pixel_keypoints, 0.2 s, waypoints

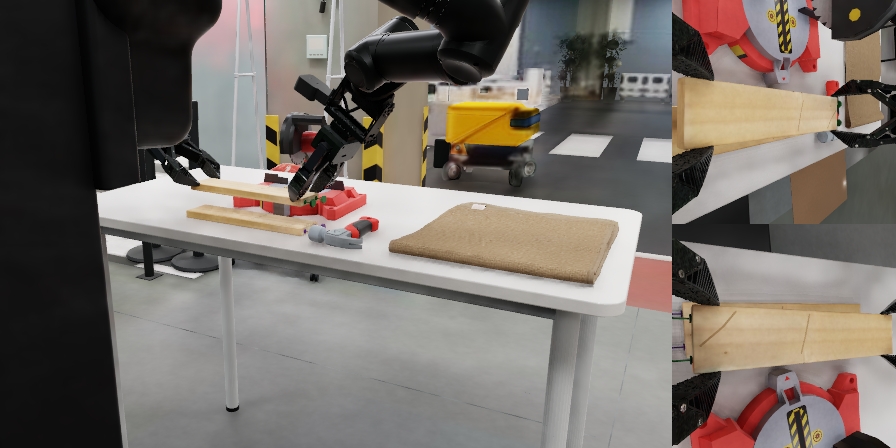R -66 -49 1218, -49 71 51, 53 -23 82, 61. L -274 -86 1342, 69 67 -26, -52 23 -82, 61. Camera 349, 0 -96 -27

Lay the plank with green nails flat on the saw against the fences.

R507387522473460535483454507 L349385513378439527389434502
